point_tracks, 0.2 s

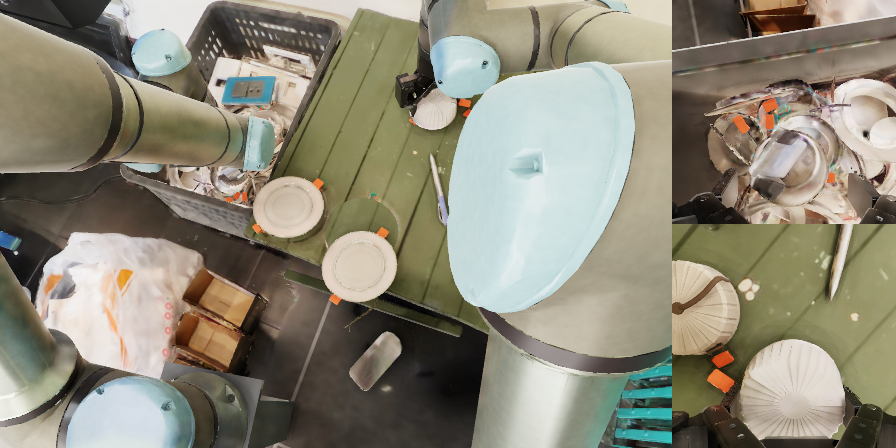R 177 -218 860, 9 35 93, -94 33 -3, 77. L -224 -134 965, 9 36 93, -86 -44 25, 87. Camera 765, -9 -36 -93
0: (440.8, 59.7, 0.748)
1: (458.4, 95.7, 0.861)
2: (408.2, 113.0, 0.858)
10: (205.7, 126.1, 0.853)
11: (205.2, 147.8, 0.978)
12: (247.4, 169.2, 0.951)

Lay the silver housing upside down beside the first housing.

0: (440.3, 63.1, 0.754)
1: (447.9, 102.4, 0.866)
2: (418.2, 112.6, 0.864)
10: (205.7, 126.5, 0.853)
11: (205.1, 147.9, 0.978)
12: (247.4, 169.5, 0.951)
